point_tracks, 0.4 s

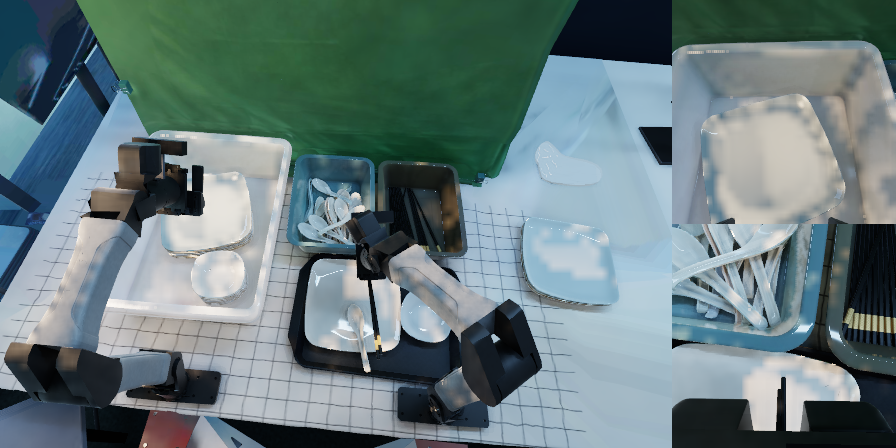R 80 125 940, -5 9 99, 100 -5 6, 6. L -330 -46 849, 4 -25 97, 99 10 -1, 73. Camera 966, 3 -51 -86
0: (376.6, 278.0, 0.821)
1: (363.6, 275.8, 0.940)
2: (374.2, 275.2, 0.941)
10: (158.9, 216.0, 0.733)
11: (206.3, 205.2, 0.848)
12: (164.1, 201.0, 0.850)

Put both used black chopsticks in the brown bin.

0: (379.0, 277.7, 0.807)
1: (366.9, 275.1, 0.926)
2: (375.3, 274.6, 0.927)
10: (158.9, 216.0, 0.733)
11: (206.3, 205.3, 0.849)
12: (164.1, 201.1, 0.850)
